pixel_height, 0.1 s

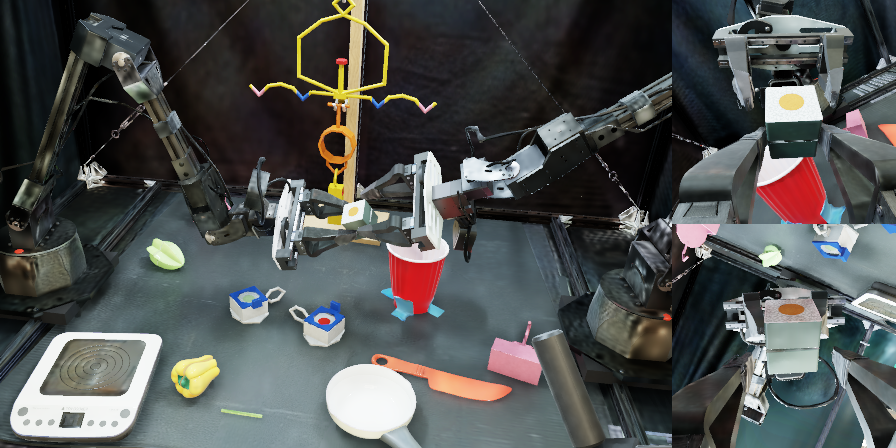R 59 424 824, -85 44 30, -9 43 -90, 59. L 40 448 838, 95 -22 -22, -11 43 -90, 36. Camera 618, 2 47 88, 100 -4 0

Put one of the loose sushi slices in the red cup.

R366212195499501500460 L352222170500500500464
